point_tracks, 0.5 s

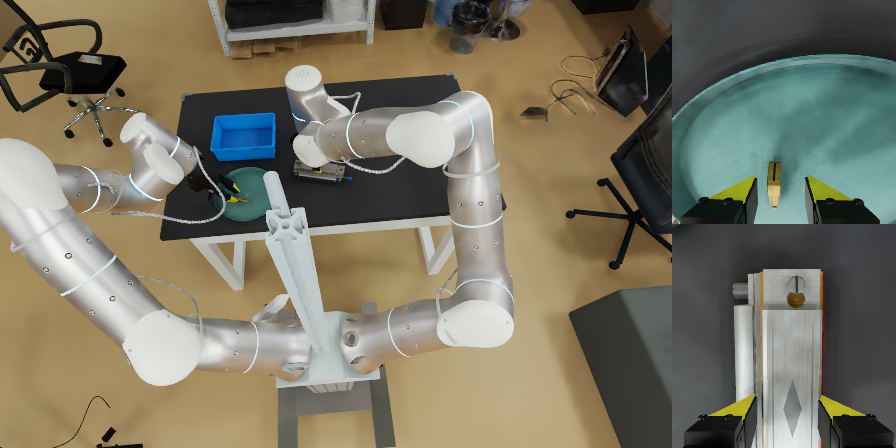R -56 -211 1243, 7 49 87, 18 -86 47, 39. L -353 -96 1200, 52 44 74, 6 -88 48, 30. Camera 1036, -2 -48 -88
0: (316.1, 141.5, 1.138)
1: (318.5, 171.3, 1.229)
2: (321.8, 158.4, 1.257)
10: (205.9, 177.6, 1.112)
11: (234.9, 190.2, 1.212)
12: (232.0, 202.3, 1.189)

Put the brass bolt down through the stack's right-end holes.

0: (318.1, 133.6, 1.103)
1: (318.0, 166.7, 1.191)
2: (322.5, 149.6, 1.226)
10: (207.9, 179.8, 1.123)
11: (235.5, 196.0, 1.216)
12: (234.4, 200.8, 1.206)
